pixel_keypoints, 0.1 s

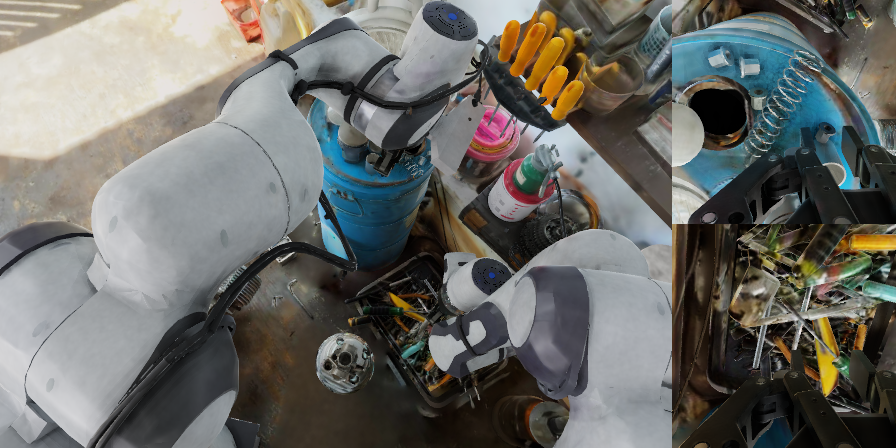R 258 206 1060, -2 34 94, -73 64 -24, 39. L 97 -112 806, -9 35 93, -48 81 -35, 26. Camera 1286, -1 -37 -93

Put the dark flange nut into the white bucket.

R617612500611614499597635501 L566359503544427501557396504
